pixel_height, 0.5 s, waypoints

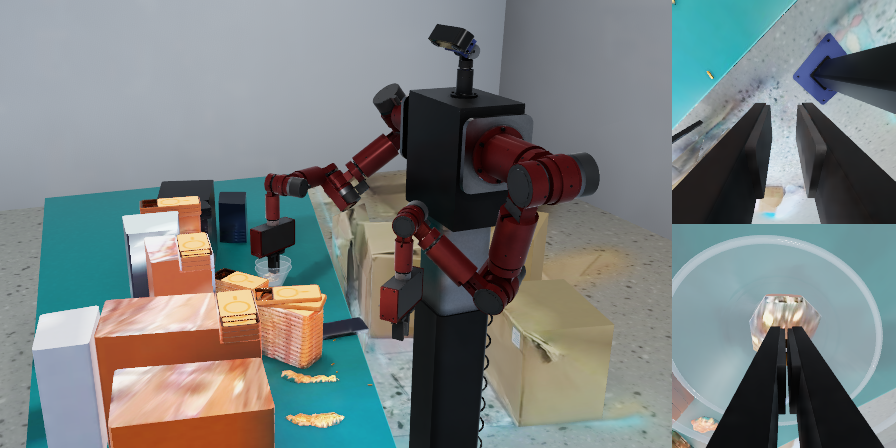R -192 876 2001, -1 100 0, 65 1 76, 2. L 157 833 1518, -1 100 0, 50 0 87, 17. Camera 935, 0 34 94, 100 0 0

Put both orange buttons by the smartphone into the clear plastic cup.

R274269058500500500516 L400332102500500500499
